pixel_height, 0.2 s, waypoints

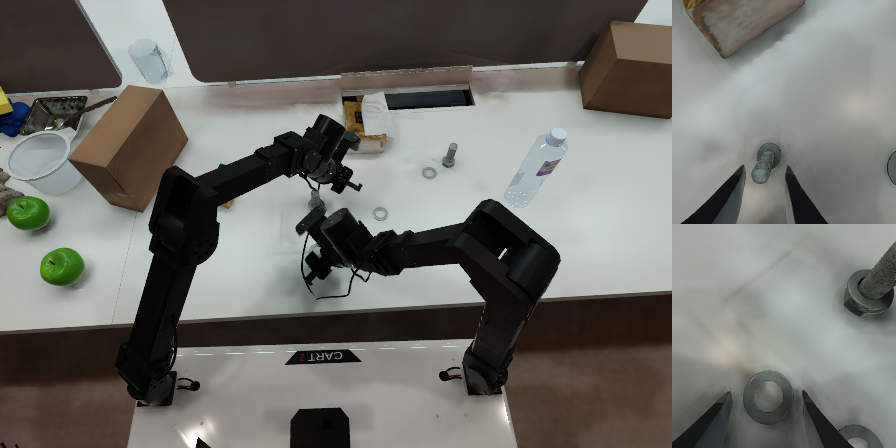R -53 816 404, -48 76 43, 67 0 75, 49. L -14 788 578, 28 87 40, 82 0 -57, 27. Camera 832, -2 87 50, 100 2 0

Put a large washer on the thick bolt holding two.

R320251011500500500501 L333172083504492497500
